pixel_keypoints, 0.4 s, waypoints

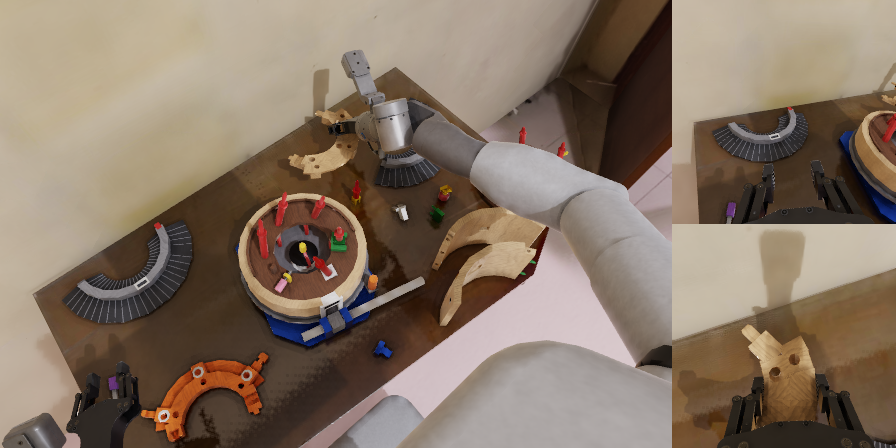R 20 -217 1045, -30 -20 93, 92 -33 23, 48. L -313 210 658, -25 -68 69, 93 -37 -3, 36. Camera 901, 0 -48 -88

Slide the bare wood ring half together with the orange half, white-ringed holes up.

R525340398483353400507346408 L250878474303745461274751488
